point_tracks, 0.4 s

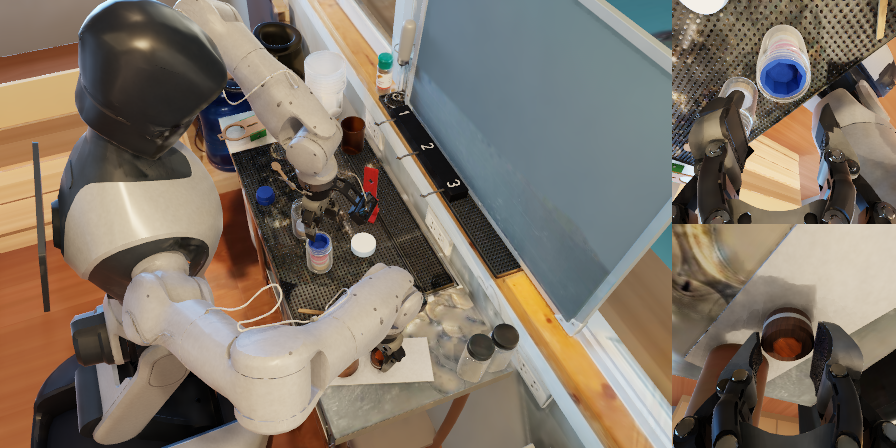R 95 278 1123, 0 62 79, 74 53 -42, 42. L -40 5 1173, 0 63 78, -41 71 -57, 55. Camera 1082, 0 -62 -78
0: (384.9, 329.1, 1.028)
1: (369.7, 346.0, 1.136)
2: (392.4, 364.7, 1.110)
10: (316.5, 189.5, 1.079)
11: (310.5, 238.5, 1.151)
12: (325.1, 214.2, 1.195)

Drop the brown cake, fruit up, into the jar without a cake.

0: (386.2, 320.6, 1.001)
1: (378.5, 345.0, 1.100)
2: (386.0, 351.1, 1.091)
10: (314.2, 176.5, 1.095)
11: (310.0, 226.4, 1.165)
12: (324.3, 202.9, 1.209)
